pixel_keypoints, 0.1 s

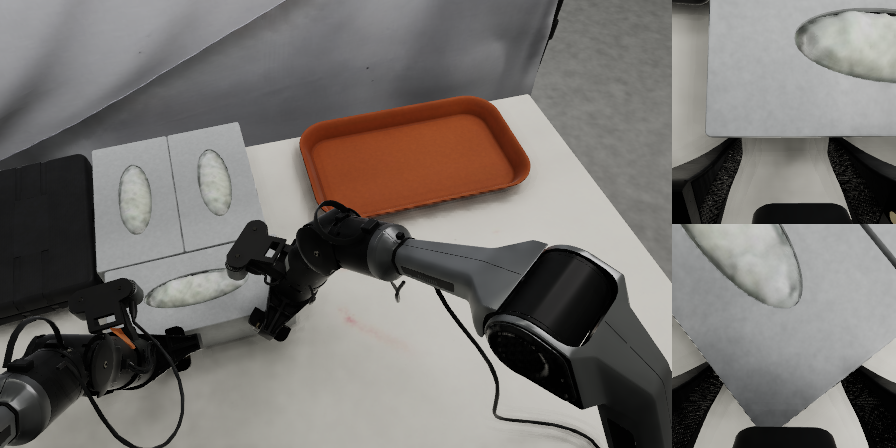R -83 108 783, -37 42 83, 39 -74 55, 96. L -246 180 729, -1 20 98, 96 -28 7, 72. Camera 733, 0 -59 -81

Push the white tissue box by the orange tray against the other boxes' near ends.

R469567498423661498459563498 L285706500350684500287714500
